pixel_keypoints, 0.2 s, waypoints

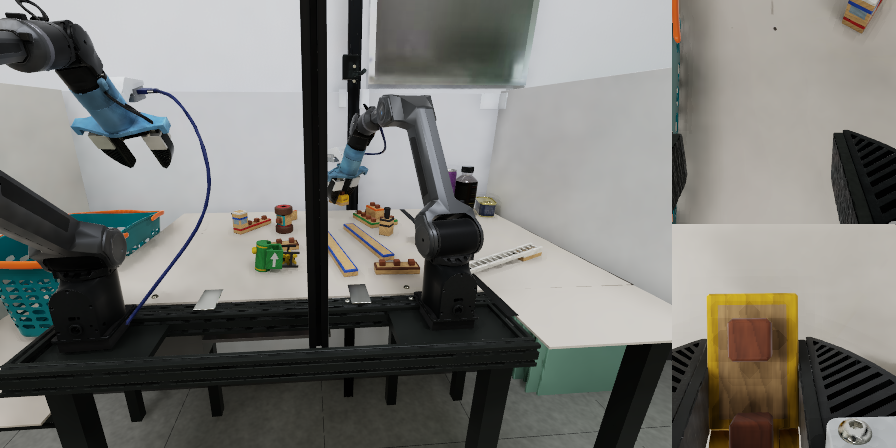R 7 -83 1050, -29 76 59, 74 -22 64, 31. L -387 -130 673, 1 51 86, 100 0 -1, 59. Camera 318, 0 -95 -31

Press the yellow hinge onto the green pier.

R526407491512456505517455484 L278337501334406500293406501
